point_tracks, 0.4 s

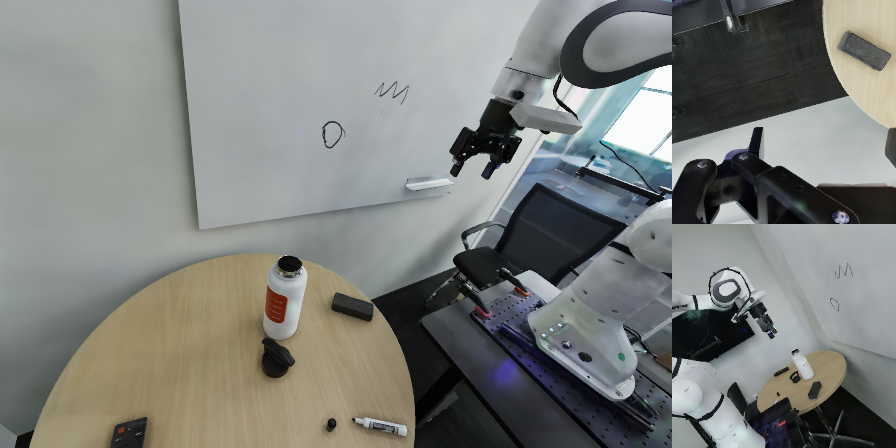R 308 -109 624, -20 78 60, -95 -1 -31, 87. Camera 655, 21 -81 -55
0: (497.9, 125.8, 0.552)
1: (486.7, 178.7, 0.640)
2: (449.8, 175.6, 0.607)

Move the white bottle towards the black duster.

0: (436.0, 147.4, 0.542)
1: (433.9, 200.0, 0.625)
2: (392.4, 196.0, 0.596)
